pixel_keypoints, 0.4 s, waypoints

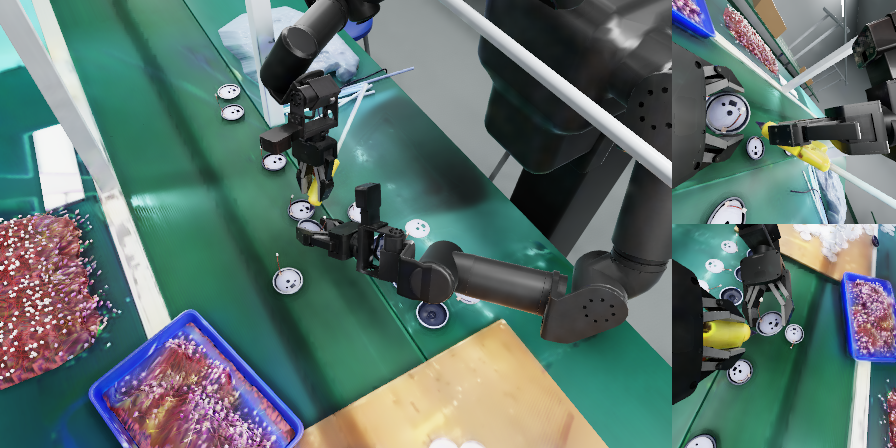R -45 -71 1073, -2 84 54, -74 -37 56, 41. L -52 10 1069, -76 -23 60, 64 -26 72, 66. Camera 963, -1 -59 -81

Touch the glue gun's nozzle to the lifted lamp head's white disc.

R517330606505411583489398571 L515508537478493525461524538
